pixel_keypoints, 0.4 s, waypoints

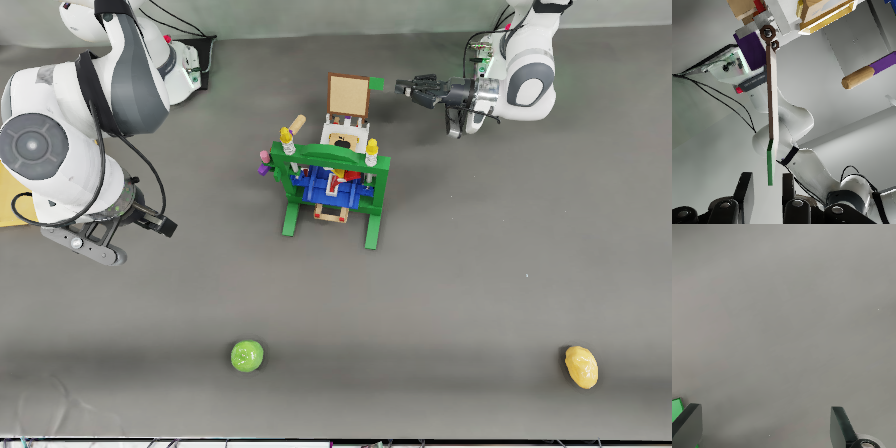R -361 -9 765, -11 21 97, -91 -42 -1, 80. L 160 -340 996, -98 -15 10, -18 71 -68, 20. Camera 1061, -4 -32 -95

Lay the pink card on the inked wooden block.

R226526598286554580242522590 L613304500564302497565289502
